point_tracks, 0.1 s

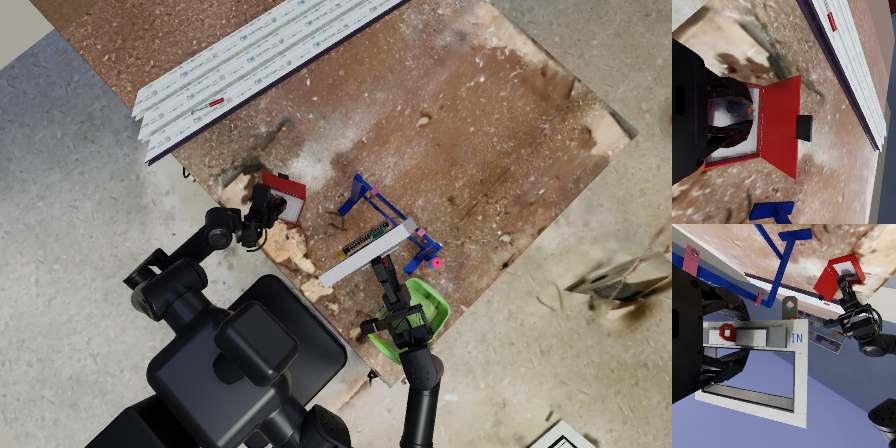R 104 64 1157, -40 -91 2, -28 11 -95, 54. L -205 -89 1510, 19 -45 87, 96 28 -6, 31. Camera 1492, 0 -18 -98
0: (394.0, 290.3, 1.155)
1: (378.2, 246.2, 1.193)
2: (372.6, 250.8, 1.122)
10: (264.6, 212.9, 1.405)
11: (283.2, 200.0, 1.508)
12: (269.1, 196.0, 1.511)

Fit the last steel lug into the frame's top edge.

0: (394.0, 290.3, 1.155)
1: (376.6, 247.4, 1.173)
2: (374.2, 249.4, 1.142)
10: (264.0, 213.3, 1.406)
11: (284.1, 200.9, 1.509)
12: (267.4, 196.0, 1.513)
